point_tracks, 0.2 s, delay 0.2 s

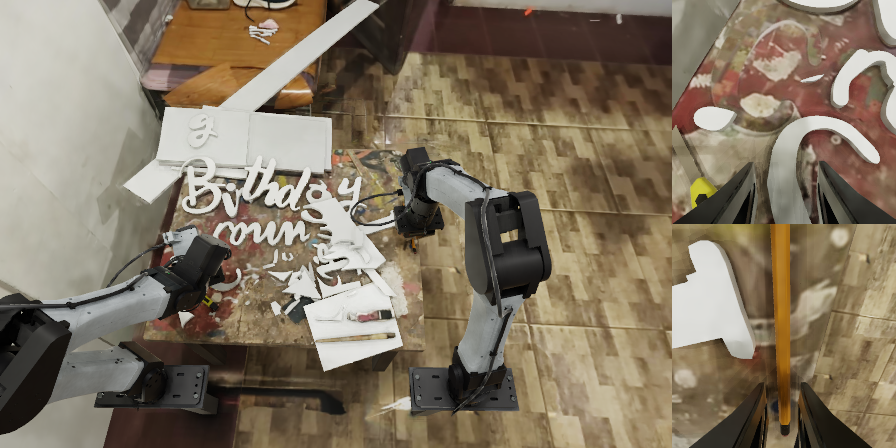R 181 26 974, -1 47 88, 99 -11 7, 22. L -306 91 922, -22 -16 96, 93 -32 16, 39. Camera 883, 1 -48 -88
0: (421.8, 209.6, 0.868)
1: (403.4, 235.8, 0.973)
2: (420.7, 233.9, 0.975)
10: (194.4, 279.7, 0.806)
11: (213.2, 259.8, 0.926)
12: (187.1, 268.7, 0.917)

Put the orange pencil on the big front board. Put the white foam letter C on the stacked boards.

0: (420.1, 211.4, 0.882)
1: (402.6, 238.1, 0.985)
2: (419.9, 236.2, 0.988)
10: (197.6, 280.9, 0.821)
11: (214.5, 263.7, 0.942)
12: (189.1, 272.7, 0.931)
